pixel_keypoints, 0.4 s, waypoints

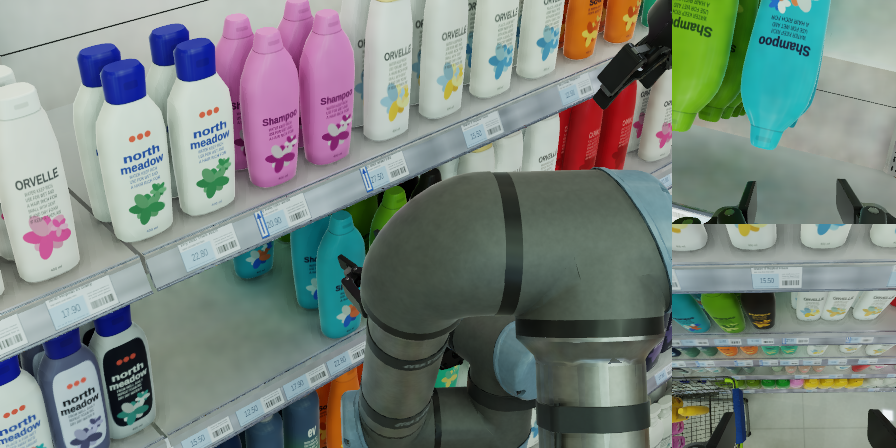R 357 -164 1189, -30 52 80, 78 -35 52, 87. L 35 35 1245, -57 -38 73, -78 52 -34, 59. Camera 941, 0 -83 -56

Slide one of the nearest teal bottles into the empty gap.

L584587552507534541551508547
